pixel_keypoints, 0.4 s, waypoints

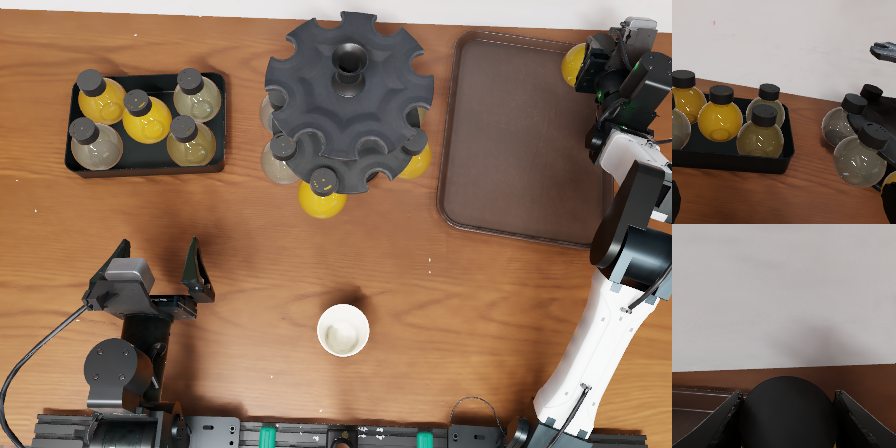R 458 -308 966, 8 -82 56, 100 9 -1, 41. L -231 32 739, 2 -91 40, 99 -4 -14, 93. Camera 905, 2 -33 -94

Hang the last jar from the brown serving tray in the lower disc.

R784309443746231445779231447 L311671500367534500286538500
